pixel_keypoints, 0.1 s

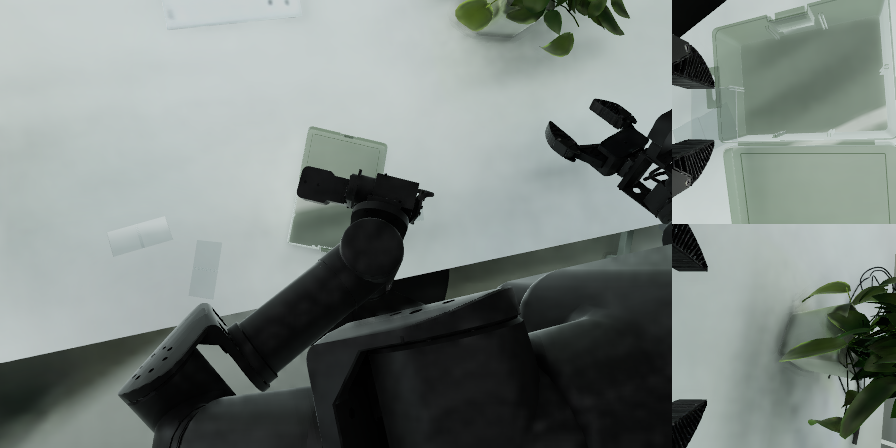R 465 -228 867, -46 -71 53, 88 -44 17, 105. L 84 -16 807, 8 8 99, 26 -97 6, 46. Camera 857, 17 -2 -98

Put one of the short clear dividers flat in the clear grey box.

L521493487526479488520522490
